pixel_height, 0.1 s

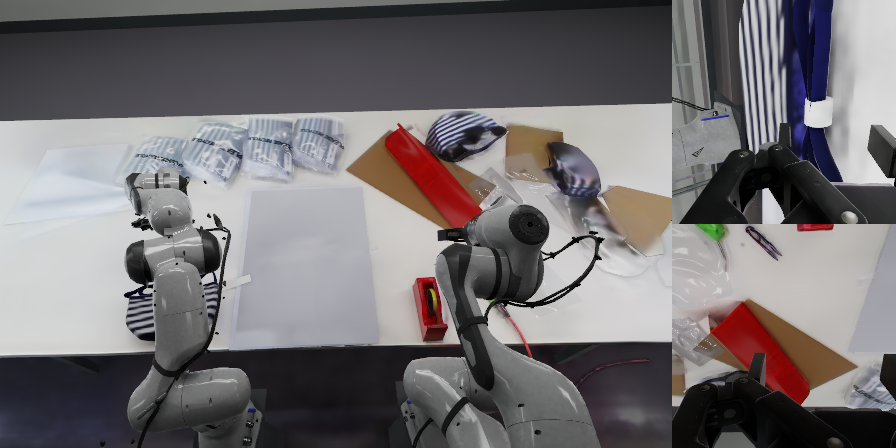R 313 808 515, -1 87 49, -100 -1 -1, 89. L -590 1117 596, 6 55 -83, -4 83 55, 65. Camera 1205, -2 82 57, 100 2 0

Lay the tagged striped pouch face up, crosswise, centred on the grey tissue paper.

L174282067487501499501
